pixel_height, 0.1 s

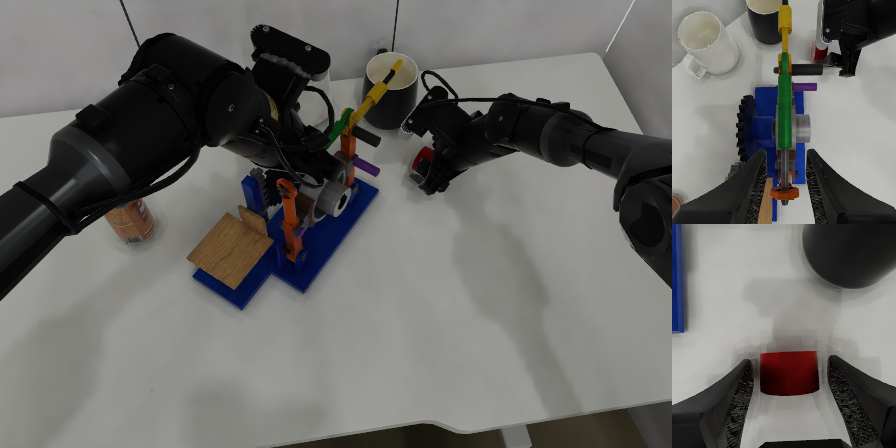R 144 663 499, -32 86 40, 59 -15 79, 57. L -39 459 358, 26 87 42, 83 1 -55, 29. Camera 687, 0 86 50, 100 0 0

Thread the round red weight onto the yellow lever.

R429162023499500500457 L300152228500500500500
